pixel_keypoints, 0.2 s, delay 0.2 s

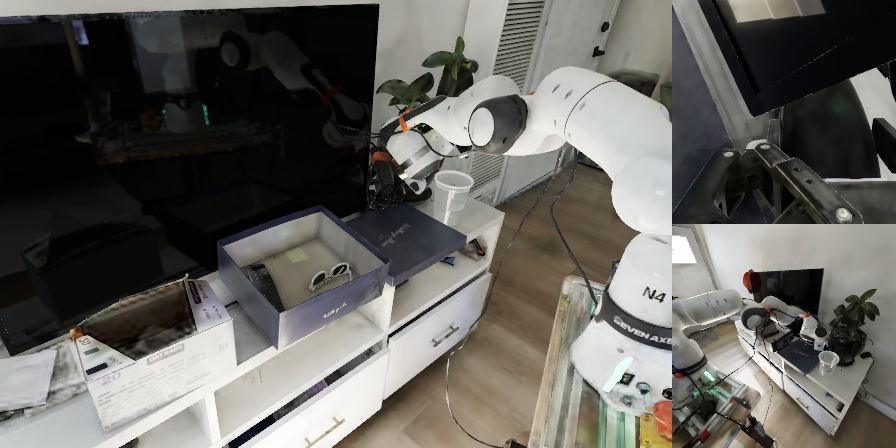R 88 -80 1433, -65 47 60, -19 -86 47, 67. Camera 918, 5 -85 -53

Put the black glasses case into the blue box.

R555433491528467507527447491
